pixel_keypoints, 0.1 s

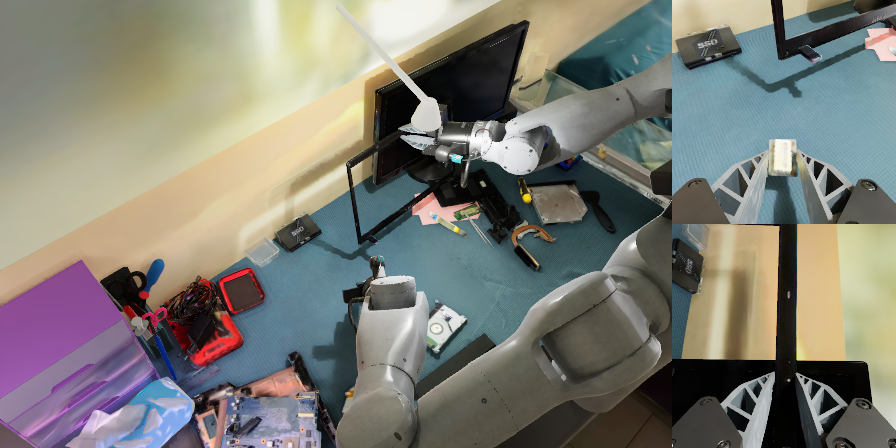R 146 -196 1174, -88 -19 43, -15 -75 -64, 16. L 76 138 1185, -12 -3 99, 98 -14 12, 23. Camera 1063, 0 -62 -78

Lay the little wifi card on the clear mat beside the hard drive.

R614382494560378489559365498 L550622488543607488535609491
